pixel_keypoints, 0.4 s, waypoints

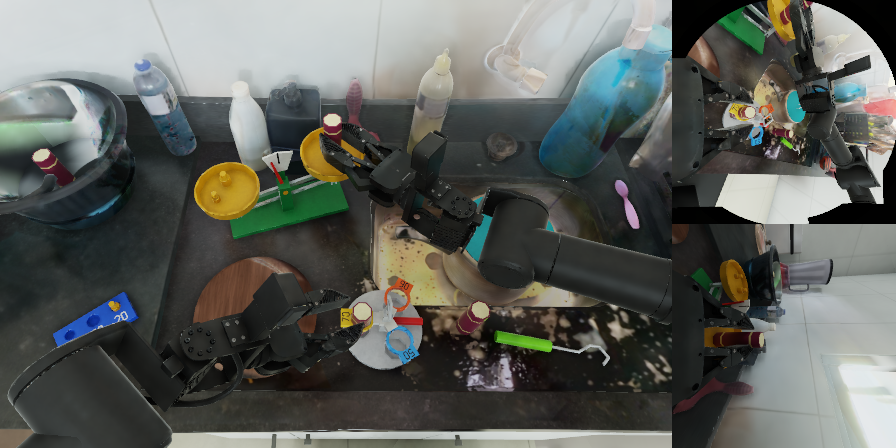R -3 -152 688, -74 -59 34, 68 -64 36, 30. L 17 133 595, 72 -5 69, 46 77 -44, 41. Camera 691, 0 -50 -87

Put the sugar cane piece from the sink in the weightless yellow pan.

R553433521483395512514357527 L445665500523666498501608502
